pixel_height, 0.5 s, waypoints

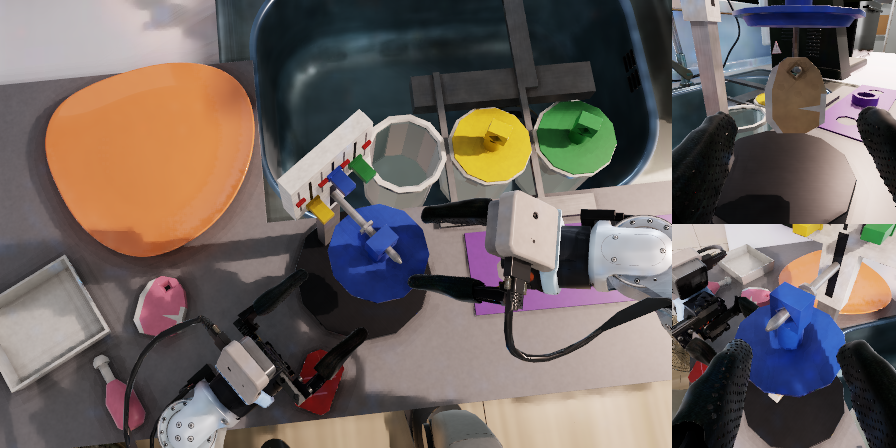R 83 603 140, -91 39 14, 15 1 99, 50. L -12 700 102, 74 -11 66, 67 0 -74, 71. Camera 803, 0 97 26, 100 0 0

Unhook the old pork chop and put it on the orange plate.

R393252179502499503499 L365277093500499500500
